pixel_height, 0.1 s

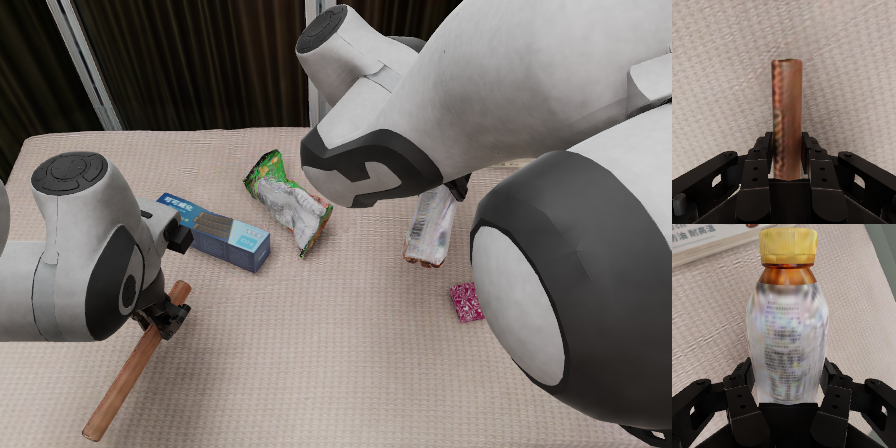R 152 664 531, 51 86 3, 77 -44 -47, 55. L -248 751 357, 0 100 -1, 93 -1 -37, 24. Camera 821, 0 82 58, 100 0 0

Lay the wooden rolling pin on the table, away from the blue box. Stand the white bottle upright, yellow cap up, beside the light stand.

R478211167515524478475 L133333071501462500484
